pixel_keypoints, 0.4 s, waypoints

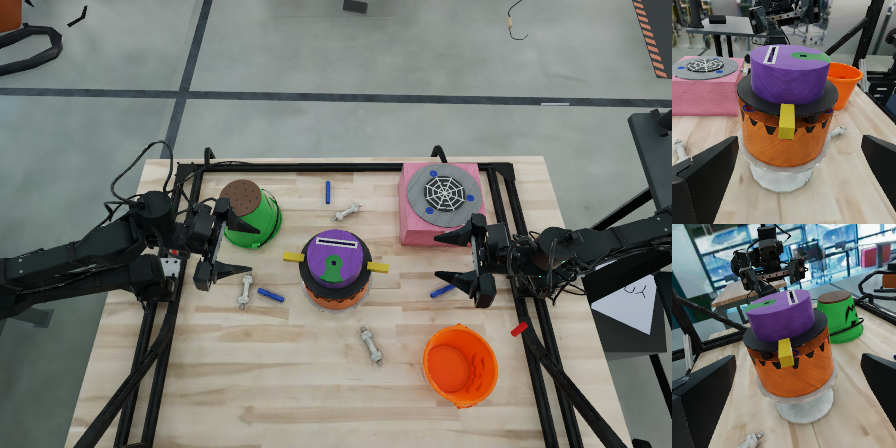R 204 63 709, -98 -5 18, 15 -76 63, 80. L -174 52 742, 97 20 17, -9 87 -49, 80. Camera 919, -2 -44 -90

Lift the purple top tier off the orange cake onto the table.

R650555432581592494586521472 L364494446418558482430490475
